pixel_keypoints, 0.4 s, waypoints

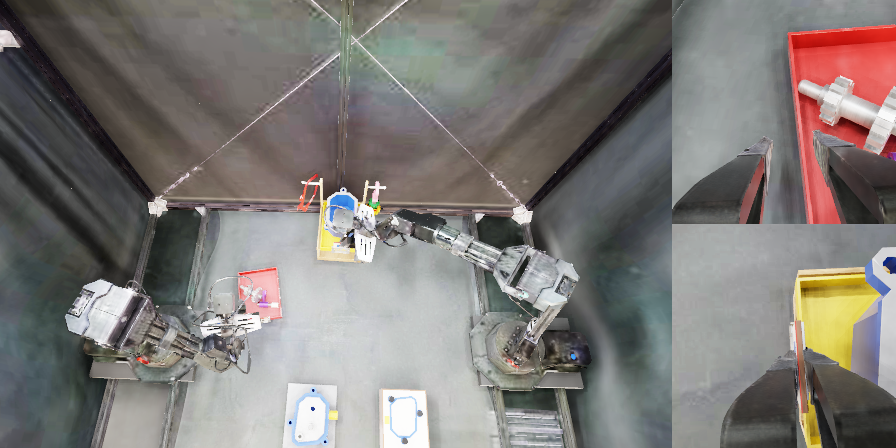R 17 54 1063, -61 30 73, 6 -90 42, 2. L -282 221 1096, -12 -45 89, 99 -13 7, 21. Camera 1135, 1 -44 -90

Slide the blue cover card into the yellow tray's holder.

R536512506506534508506527504 L395662500406616500395619500
